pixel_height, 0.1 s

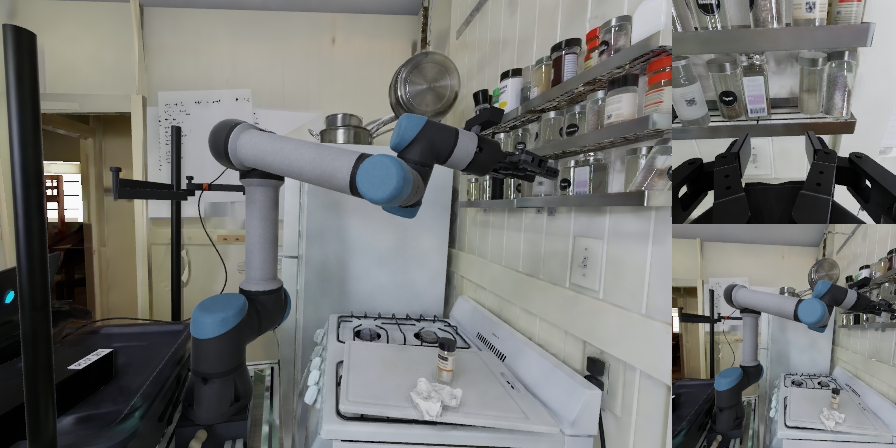R 404 -80 559, 97 24 5, 5 0 -100, 49. Camera 461, 0 7 100, 100 -4 0

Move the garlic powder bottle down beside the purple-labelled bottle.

R559145597500500496499
